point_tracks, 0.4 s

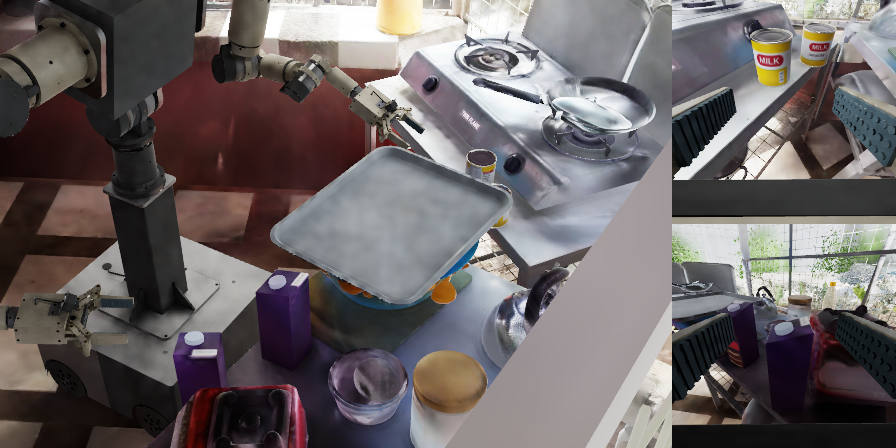R -348 163 1493, 99 3 10, 5 63 -78, 76. L 200 -211 2213, 78 62 -9, -51 54 -67, 76. Base. Camera 1326, 0 -77 -63
0: (58.0, 318.6, 1.481)
1: (134.1, 300.6, 1.530)
2: (126.8, 340.8, 1.456)
10: (378.3, 110.6, 2.224)
11: (406.9, 149.1, 2.181)
12: (424.1, 130.9, 2.245)
base: (0.000, 0.000, 0.000)

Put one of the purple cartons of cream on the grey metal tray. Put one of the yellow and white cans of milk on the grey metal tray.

0: (58.0, 318.6, 1.481)
1: (134.1, 300.7, 1.530)
2: (126.8, 340.8, 1.456)
10: (378.3, 110.6, 2.224)
11: (406.8, 149.1, 2.181)
12: (424.0, 130.9, 2.245)
base: (0.016, 0.010, -0.010)
